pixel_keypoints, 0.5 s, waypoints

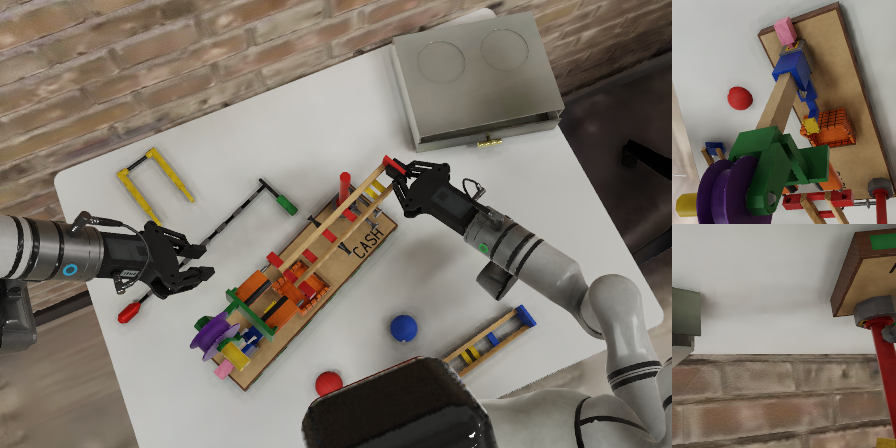R 81 -76 889, -72 -54 43, -67 69 -27, 5. L -162 45 750, 63 11 77, -41 -80 44, 24. Camera 990, 0 -27 -96

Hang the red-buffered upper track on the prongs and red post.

R627494500562416499552430501 L271546500358537499368579501
